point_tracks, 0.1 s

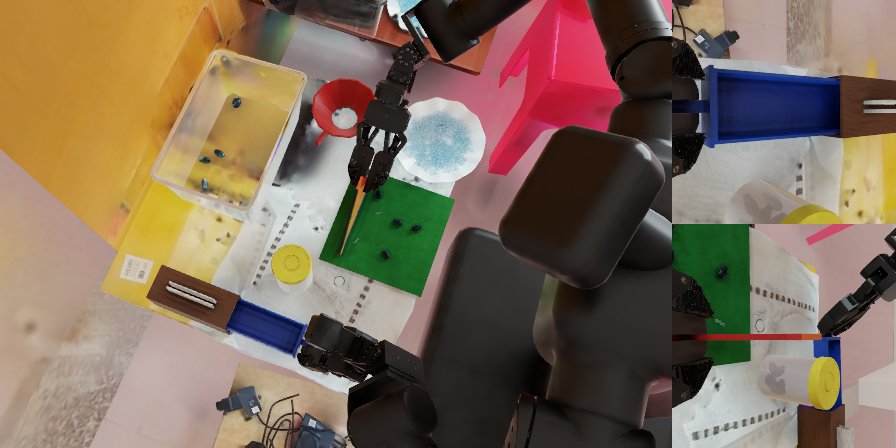R 54 -77 1312, -32 92 23, -93 -35 11, 4. L -50 222 1255, -57 2 82, 37 -88 28, 10. Camera 1317, 0 -31 -95
0: (385.1, 124.7, 1.284)
1: (370.1, 186.3, 1.310)
2: (358.3, 181.9, 1.313)
10: (347.2, 353.4, 1.157)
11: (312.1, 337.1, 1.259)
12: (305.9, 352.4, 1.251)

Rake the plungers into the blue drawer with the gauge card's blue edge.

0: (385.1, 124.8, 1.284)
1: (369.2, 186.0, 1.310)
2: (359.5, 182.4, 1.313)
10: (348.4, 353.1, 1.156)
11: (312.5, 338.4, 1.258)
12: (307.5, 350.7, 1.251)
